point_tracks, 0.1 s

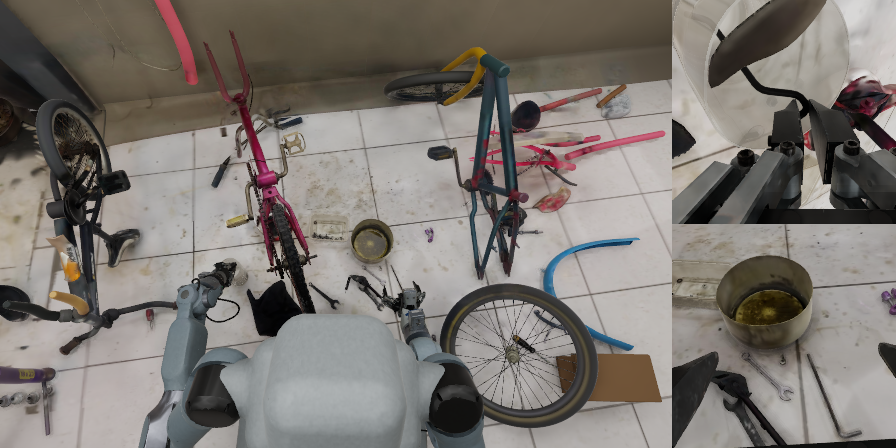R 217 206 1241, -9 -54 83, 99 -11 4, 101. L -378 150 1328, 13 -25 96, -21 -95 -22, 8. Camera 1463, 0 -34 -94
0: (407.2, 308.5, 1.141)
1: (381.1, 284.9, 1.239)
2: (415.4, 281.0, 1.244)
10: (220.3, 276.9, 1.213)
11: (233.7, 260.7, 1.325)
12: (235.7, 267.8, 1.331)

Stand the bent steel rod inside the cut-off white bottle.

10: (221.2, 277.6, 1.225)
11: (234.7, 262.6, 1.338)
12: (236.1, 267.5, 1.343)
